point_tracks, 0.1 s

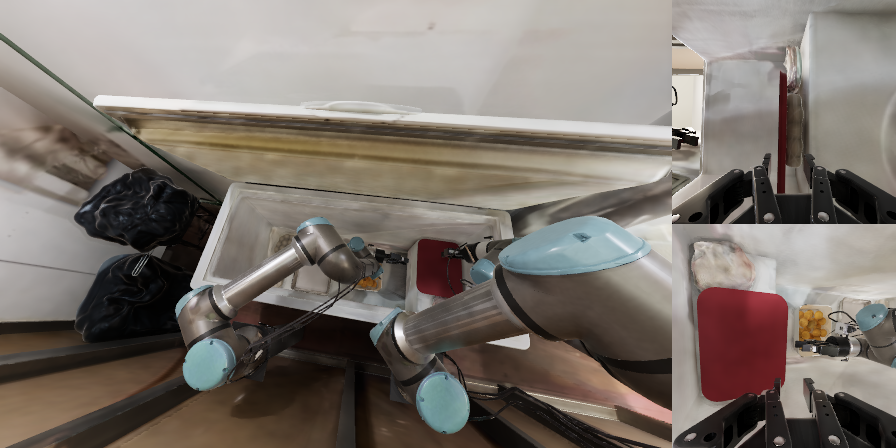R 477 133 900, -23 19 95, -96 -21 -19, 31. L 370 199 1120, 97 18 -15, 7 38 92, 44. Camera 1448, -8 -37 -92
0: (471.2, 253.7, 0.786)
1: (452.6, 256.2, 0.905)
2: (442.3, 254.1, 0.895)
10: (382.8, 256.8, 1.138)
11: (404.1, 262.7, 1.149)
12: (406.9, 260.1, 1.090)

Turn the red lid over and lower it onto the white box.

0: (471.2, 253.7, 0.786)
1: (452.5, 256.2, 0.905)
2: (442.4, 254.1, 0.895)
10: (383.4, 256.8, 1.136)
11: (404.7, 262.8, 1.148)
12: (407.5, 260.2, 1.088)
